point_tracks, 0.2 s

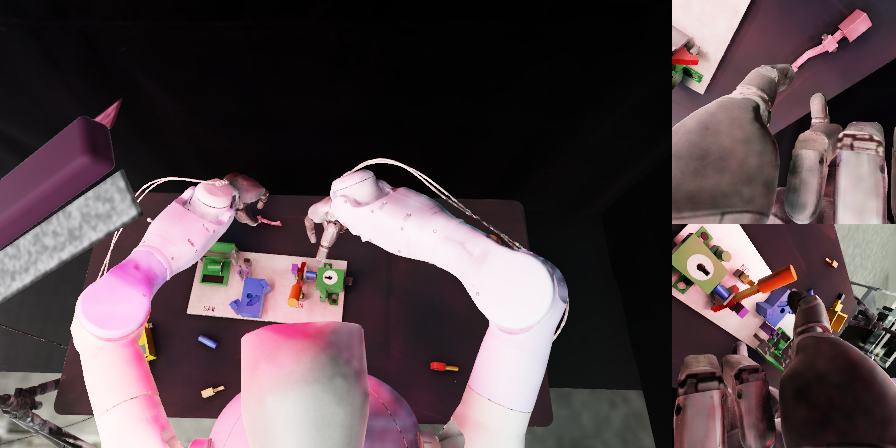R -32 56 1031, -8 79 60, 16 61 -78, 67, tips -60 -50 201, -57 -130 203, -28 -74 101, -8 -76 93, 11 -84 84. L -204 -29 1216, 3 44 90, 18 -88 43, 28, tips -48 77 195, -46 113 194, -28 79 96, -7 80 91, 12 87 82. Camera 1201, 0 -41 -91
0: (324.6, 204.7, 0.959)
1: (318.6, 237.2, 1.065)
2: (324.0, 262.9, 0.998)
3: (-0.060, -0.050, 0.201)
4: (-0.057, -0.130, 0.203)
5: (-0.028, -0.074, 0.101)
6: (-0.008, -0.076, 0.093)
7: (0.011, -0.084, 0.084)
10: (247.9, 188.9, 1.108)
11: (259.1, 204.6, 1.226)
12: (254.5, 220.8, 1.206)
13: (-0.048, 0.077, 0.195)
14: (-0.046, 0.113, 0.194)
15: (-0.028, 0.079, 0.096)
16: (-0.007, 0.080, 0.091)
17: (0.012, 0.087, 0.082)

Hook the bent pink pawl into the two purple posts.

0: (320.9, 203.6, 0.953)
1: (314.9, 235.5, 1.060)
2: (320.6, 262.5, 0.992)
3: (-0.060, -0.051, 0.201)
10: (248.6, 190.6, 1.146)
11: (250.2, 201.7, 1.266)
12: (245.2, 218.1, 1.246)
14: (-0.046, 0.112, 0.194)
